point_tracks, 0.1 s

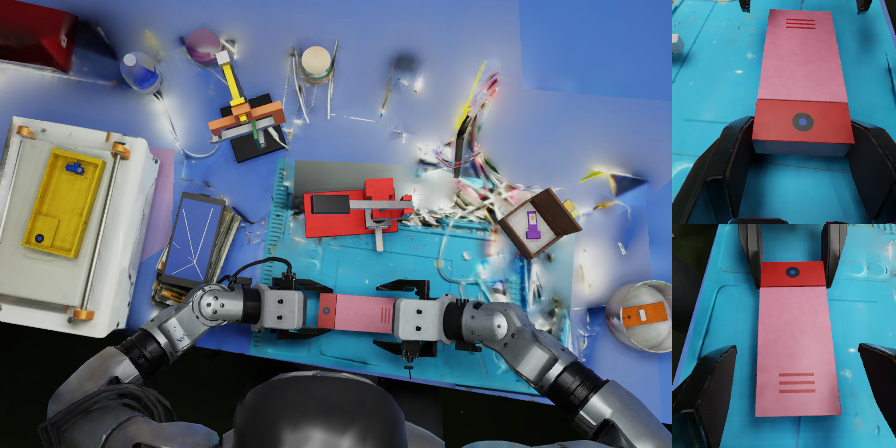R 65 127 817, -80 2 61, 8 -99 14, 67. L -16 125 848, 88 12 45, -7 99 -13, 50. Camera 873, 1 -14 -99
0: (461.9, 321.7, 0.744)
1: (380.3, 346.8, 0.810)
2: (384.4, 283.9, 0.823)
10: (246.0, 306.0, 0.794)
11: (323.3, 334.9, 0.843)
12: (326.6, 286.2, 0.852)

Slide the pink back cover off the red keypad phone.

0: (464.9, 320.3, 0.745)
1: (384.0, 346.8, 0.812)
2: (387.1, 283.7, 0.824)
10: (248.9, 309.1, 0.794)
11: (326.7, 331.6, 0.844)
12: (328.7, 293.6, 0.852)
